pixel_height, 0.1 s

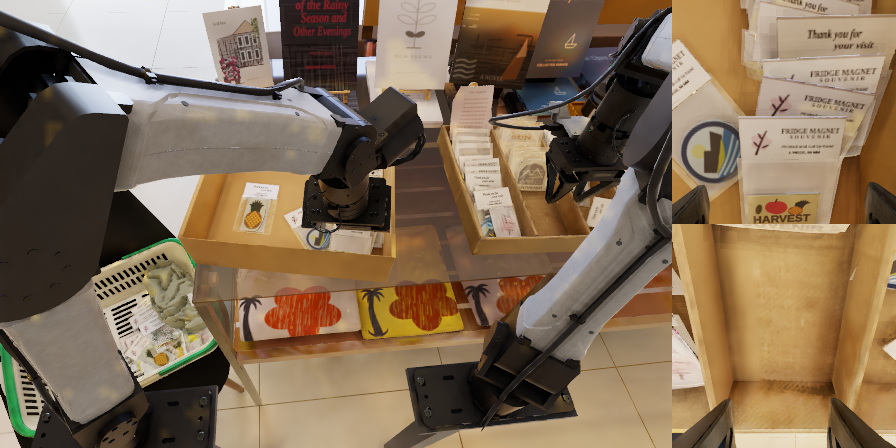R 384 482 397, 0 100 -9, 100 1 8, 45. L 40 494 346, 10 95 29, 99 -8 -9, 72. Camera 572, 4 82 56, 100 -4 0

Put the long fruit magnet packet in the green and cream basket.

R565194090500500500501 L351226053502500500499
